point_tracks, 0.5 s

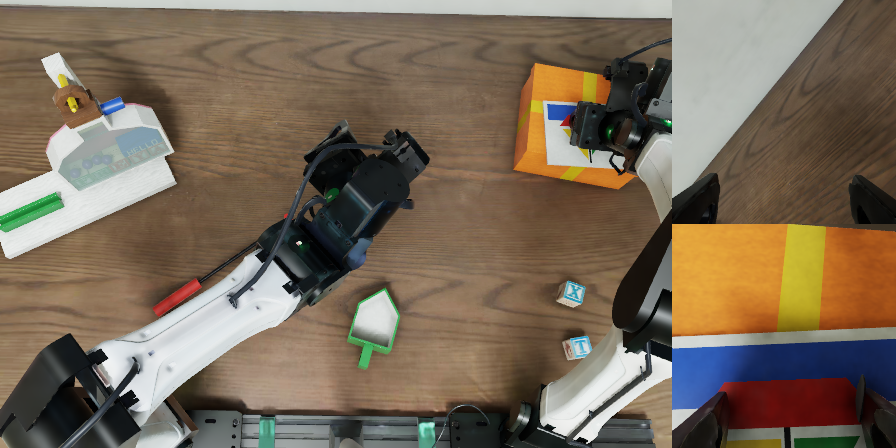R 417 -167 907, 3 -30 95, 100 8 -1, 60. L 26 -104 735, 11 -71 70, 61 60 51, 62. Camera 892, 2 -33 -95
0: (627.6, 131.6, 0.793)
1: (568.6, 118.6, 0.907)
2: (617.9, 122.7, 0.907)
10: (347.1, 207.6, 0.652)
11: (373.7, 165.3, 0.757)
12: (336.2, 123.2, 0.714)

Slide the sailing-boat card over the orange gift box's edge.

0: (636.7, 95.2, 0.776)
1: (573.2, 97.3, 0.895)
2: (623.4, 101.4, 0.894)
10: (347.0, 207.4, 0.651)
11: (373.7, 165.1, 0.756)
12: (336.0, 123.0, 0.714)
